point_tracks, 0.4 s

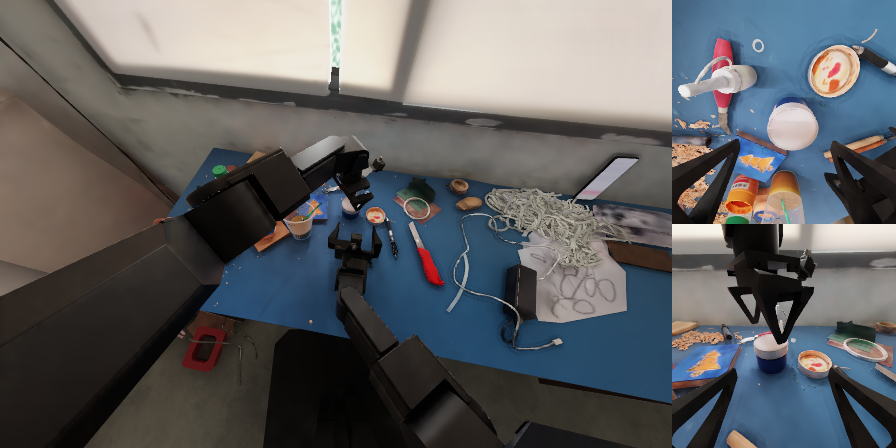R 59 12 629, 14 -84 53, 99 12 -7, 99. L 42 -86 663, 1 50 86, 47 76 -45, 99. Base. Camera 614, 1 -51 -86
0: (352.0, 266.6, 0.565)
1: (336.1, 225.7, 0.633)
2: (376.3, 230.7, 0.625)
10: (351.8, 168.1, 0.560)
11: (359.5, 210.3, 0.637)
12: (340.5, 183.3, 0.690)
base: (0.000, 0.000, 0.000)

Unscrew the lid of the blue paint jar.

0: (352.0, 266.7, 0.565)
1: (335.9, 225.8, 0.633)
2: (376.5, 230.8, 0.624)
10: (351.0, 176.3, 0.585)
11: (358.2, 216.4, 0.661)
12: (339.7, 189.7, 0.715)
